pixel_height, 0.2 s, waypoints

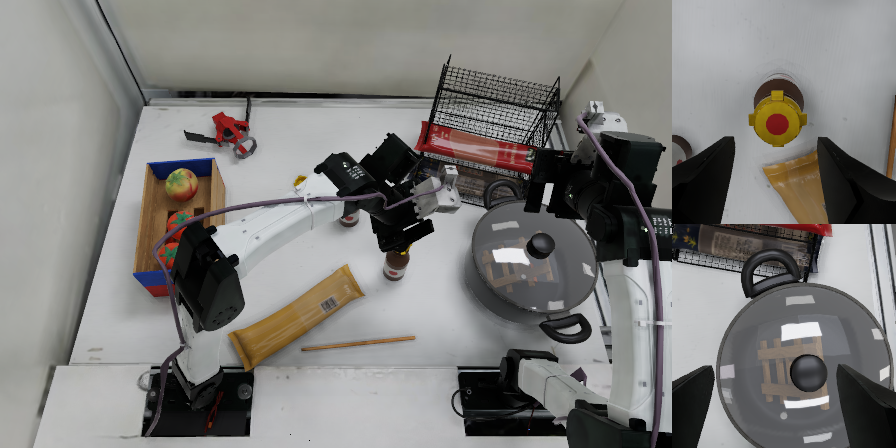R 373 642 424, 9 61 78, 99 -2 -10, 79. L 129 771 414, 60 80 7, 12 0 -99, 54. Camera 951, 1 87 49, 100 -1 0

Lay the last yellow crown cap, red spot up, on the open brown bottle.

R555192309500500500501 L392233182500496501507
